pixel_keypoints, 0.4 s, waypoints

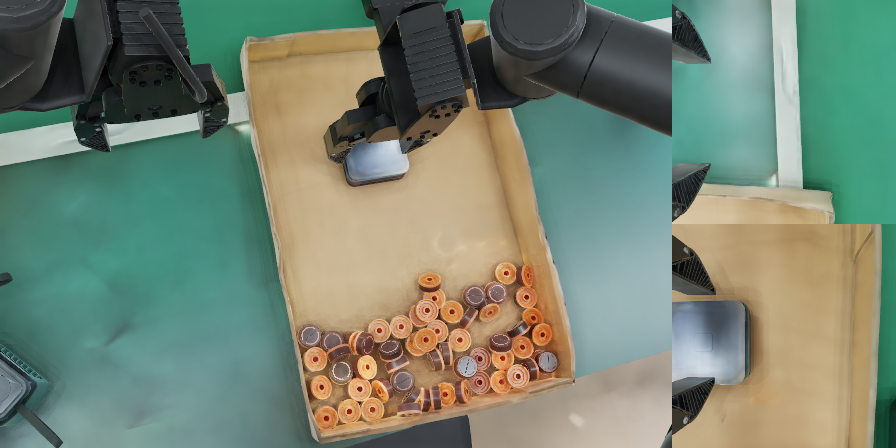R 46 -91 894, -19 22 96, 96 -17 22, 74. L -176 -88 736, -18 22 96, 96 -17 22, 88. Camera 859, 18 -22 -96

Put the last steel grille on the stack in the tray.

R566334504505397504571381502 L313293500377354501262378499
